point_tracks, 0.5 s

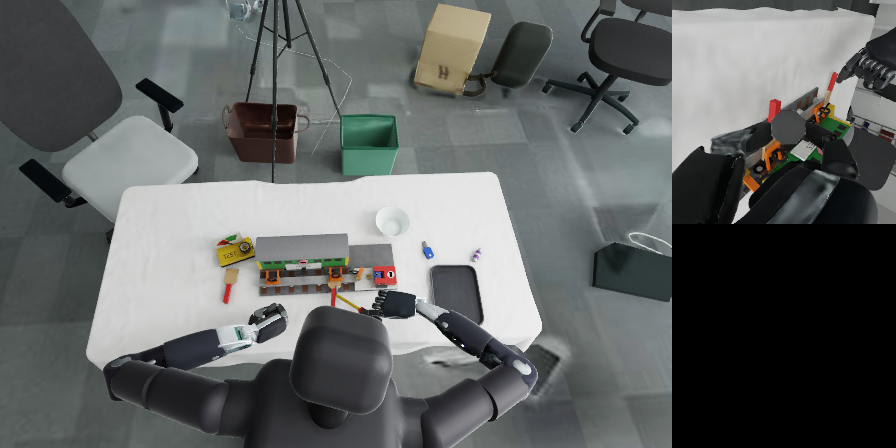R 87 254 1080, -81 15 57, -59 -29 -76, 19, tips 17 20 127, 21 70 146, 6 39 86, -11 34 83, -29 33 81. L -177 247 1118, 8 -47 88, 99 11 -3, 28, tips -35 9 128, -33 69 144, -11 34 85, 6 36 82, 22 39 80. Camera 1197, 2 -46 -89
0: (405.5, 312.8, 1.011)
1: (370.4, 314.3, 1.095)
2: (363.1, 312.7, 1.065)
3: (0.017, 0.020, 0.127)
4: (0.021, 0.070, 0.146)
5: (0.006, 0.039, 0.086)
6: (-0.011, 0.034, 0.083)
7: (-0.029, 0.033, 0.081)
10: (265.8, 338.1, 1.013)
11: (283.8, 309.1, 1.117)
12: (267.7, 307.1, 1.119)
13: (-0.035, 0.009, 0.128)
14: (-0.033, 0.069, 0.144)
15: (-0.011, 0.034, 0.085)
16: (0.006, 0.036, 0.082)
17: (0.022, 0.039, 0.080)

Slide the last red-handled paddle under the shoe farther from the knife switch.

0: (405.5, 312.9, 1.011)
1: (368.6, 314.0, 1.087)
2: (364.9, 313.2, 1.072)
4: (0.021, 0.071, 0.146)
10: (246.0, 333.0, 1.023)
11: (266.5, 304.9, 1.129)
12: (247.7, 303.0, 1.130)
13: (-0.035, 0.010, 0.128)
